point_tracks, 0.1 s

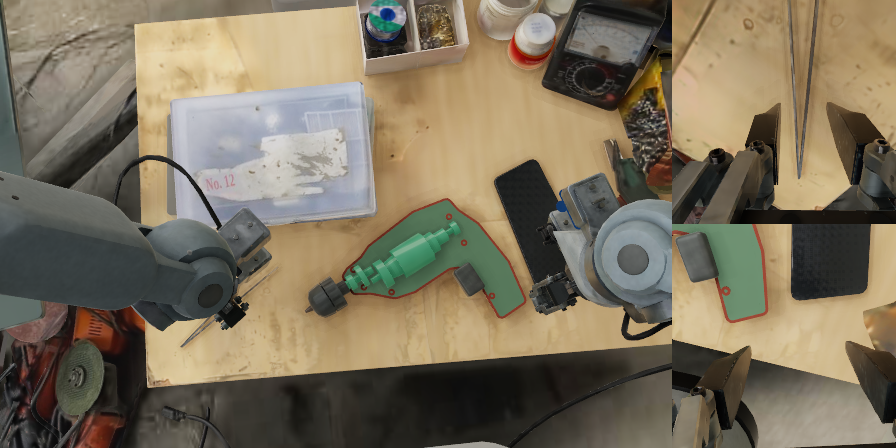R 277 81 1062, 0 19 98, 92 -38 8, 65. L -145 101 1131, 0 19 98, 70 70 -14, 30. Camera 1168, 0 -19 -98
0: (592.1, 277.4, 0.944)
1: (532.0, 304.0, 1.059)
2: (595.1, 277.1, 1.065)
10: (210.7, 291.2, 1.013)
11: (236.8, 315.9, 1.128)
12: (210.5, 288.2, 1.135)

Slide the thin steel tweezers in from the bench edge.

0: (592.2, 277.3, 0.944)
1: (531.6, 304.2, 1.059)
2: (595.5, 277.0, 1.065)
10: (205.9, 285.2, 0.966)
11: (234.2, 311.0, 1.081)
12: (206.5, 281.8, 1.087)
